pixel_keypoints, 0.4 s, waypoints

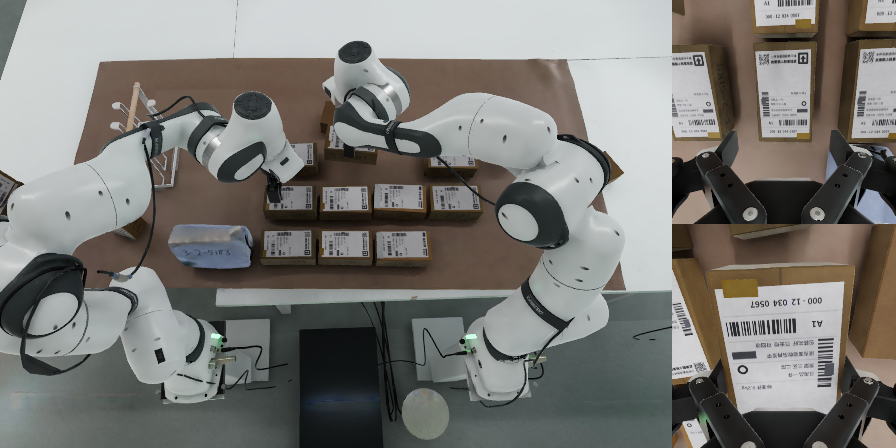R 46 -225 1180, 2 38 93, 15 -92 37, 85. L -148 -106 1106, 1 34 94, -2 94 -34, 88. Camera 1135, -1 -37 -93

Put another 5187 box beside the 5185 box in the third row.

R511347514510399519511370506 L437407501443470500445410502
